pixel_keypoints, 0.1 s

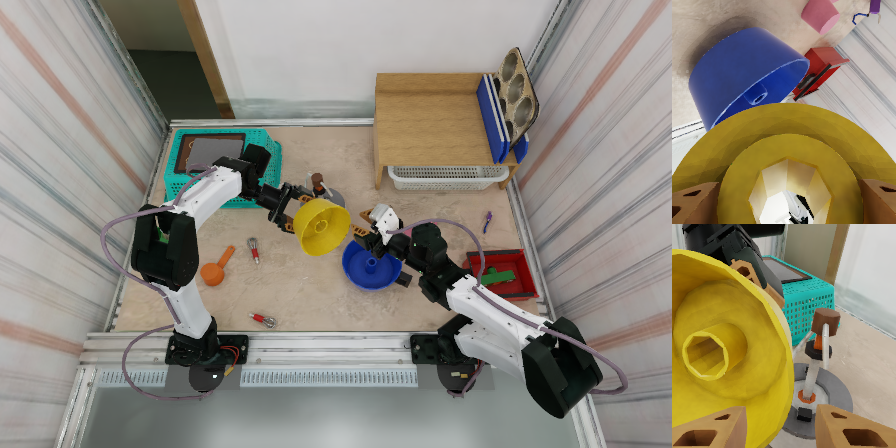R 56 -5 864, -77 -48 43, 61 -75 26, 27. L -68 -21 920, 87 40 29, 47 -85 -24, 56. Camera 960, -1 -48 -88

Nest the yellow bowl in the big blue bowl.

R566535500517510499531484501 L429457500477479504470497493
